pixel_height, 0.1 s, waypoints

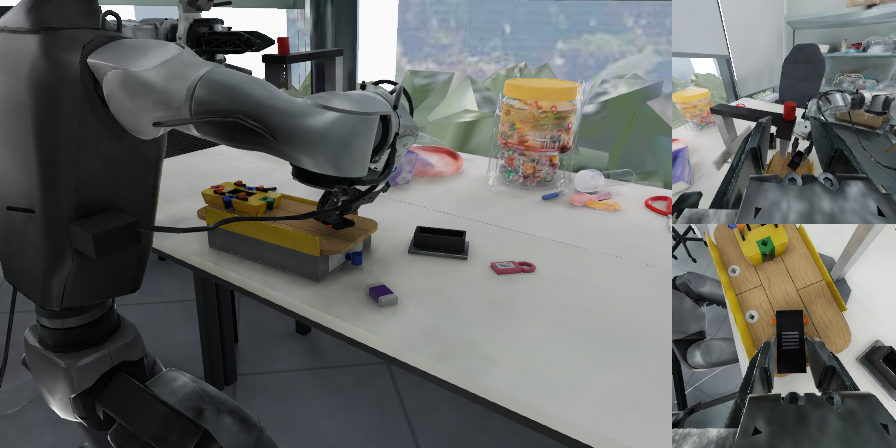R -4 274 698, -37 78 50, 82 2 58, 31. L -103 57 776, 95 -1 -30, -30 -2 -95, 41. Camera 359, 0 38 92, 100 0 0

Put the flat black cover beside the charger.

R378222085503507499469 L261043302500501500501
